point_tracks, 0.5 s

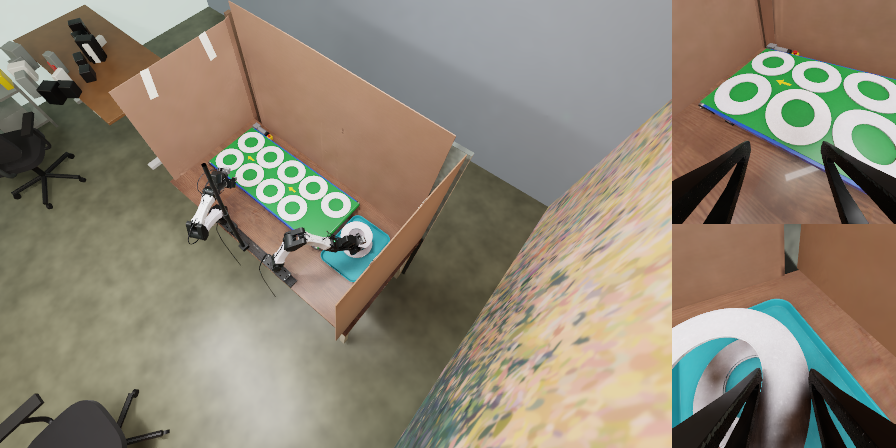R 155 131 2054, 74 3 67, 34 84 -42, 48. L -685 -302 2161, 22 -48 85, 97 23 -12, 72. Camera 2001, 0 -45 -89
0: (347.2, 245.4, 1.973)
1: (359.1, 240.4, 2.068)
2: (363.2, 250.0, 2.039)
10: (221.2, 184.5, 2.059)
11: (237.2, 179.0, 2.155)
12: (224.1, 176.0, 2.166)

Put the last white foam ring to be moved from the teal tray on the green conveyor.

0: (339.0, 243.1, 1.983)
1: (350.6, 237.8, 2.079)
2: (355.0, 246.5, 2.053)
10: (221.2, 184.5, 2.059)
11: (237.2, 179.1, 2.155)
12: (224.0, 176.1, 2.166)
